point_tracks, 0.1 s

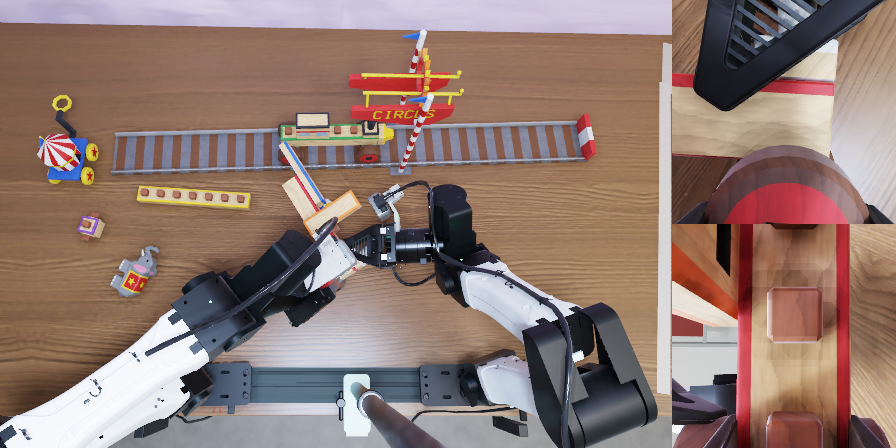R 14 41 785, -98 5 20, 20 15 97, 31. L -23 84 742, 47 -5 88, 56 79 -25, 51. Camera 912, 2 -28 -96
0: (417.4, 245.8, 0.761)
1: (341.8, 247.3, 0.760)
2: (347.4, 250.2, 0.810)
10: (277.4, 290.7, 0.637)
11: (333.8, 295.7, 0.734)
12: (308.9, 258.9, 0.751)

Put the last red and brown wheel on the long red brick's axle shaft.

0: (417.4, 245.9, 0.761)
1: (343.6, 248.3, 0.775)
2: (345.8, 249.4, 0.795)
10: (279.8, 291.8, 0.643)
11: (326.6, 285.9, 0.746)
12: (316.1, 270.3, 0.753)
